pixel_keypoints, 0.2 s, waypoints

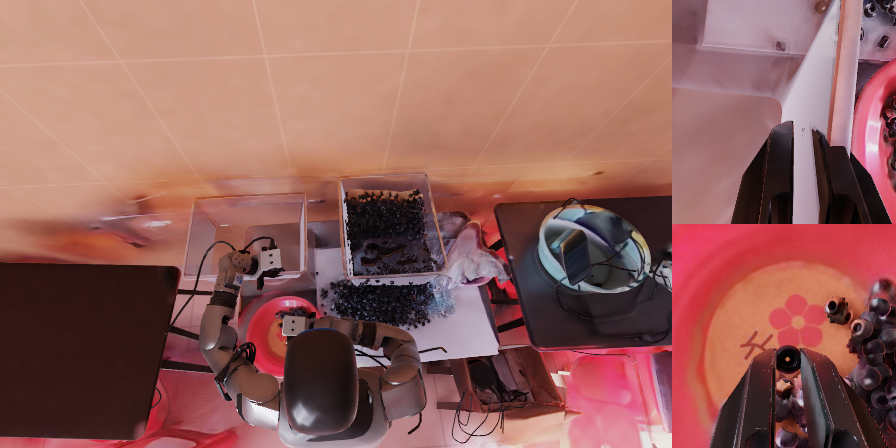R -125 321 982, -69 34 64, 2 -87 49, 10. L -158 140 993, 63 25 73, 14 89 -43, 7. Camera 1073, 0 -43 -90

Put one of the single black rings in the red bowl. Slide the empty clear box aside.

R478659525451671526452661519 L412561497445574500445566496
